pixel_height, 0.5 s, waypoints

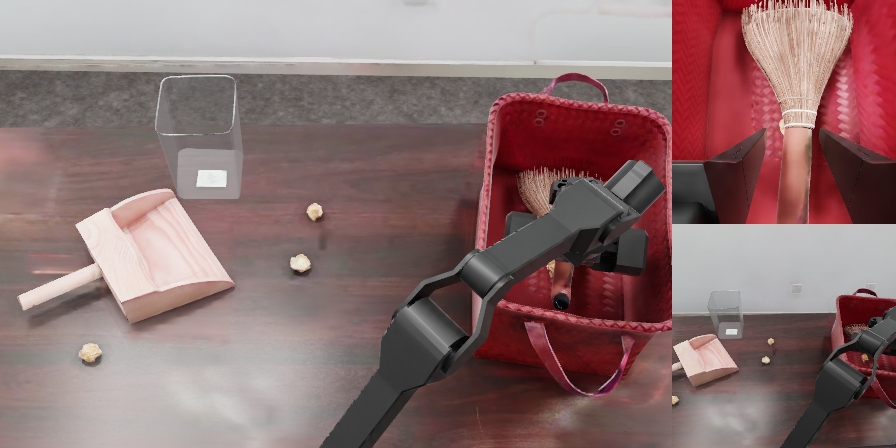R 327 996 666, 9 89 45, 98 -1 -19, 47. Camera 1074, 0 81 58, 100 0 0

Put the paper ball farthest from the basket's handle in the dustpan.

R560206177505482483504
